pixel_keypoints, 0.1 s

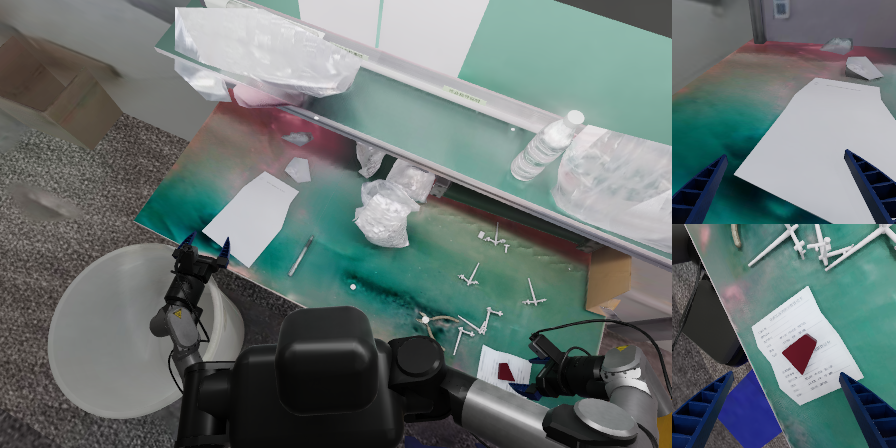R 500 399 983, -34 30 89, 77 -46 45, 93. L -389 45 1151, 19 -79 58, 98 17 -9, 102. Camera 1172, 0 -34 -94

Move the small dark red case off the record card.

R722726513675745515693700510
